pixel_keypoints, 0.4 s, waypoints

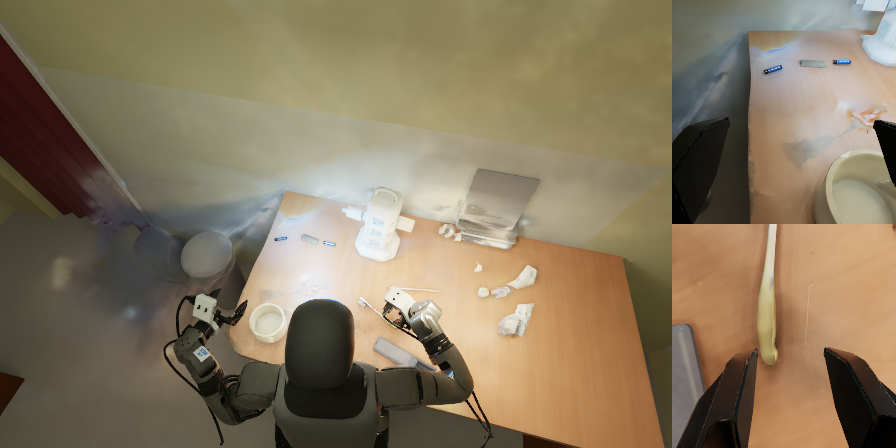R 186 277 1053, -29 33 90, 62 -65 44, 37. L -281 197 960, 40 -56 72, 91 30 -28, 82. Camera 1074, 0 -56 -83

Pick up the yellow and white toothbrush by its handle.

R574634502549650503559631500 L366661500
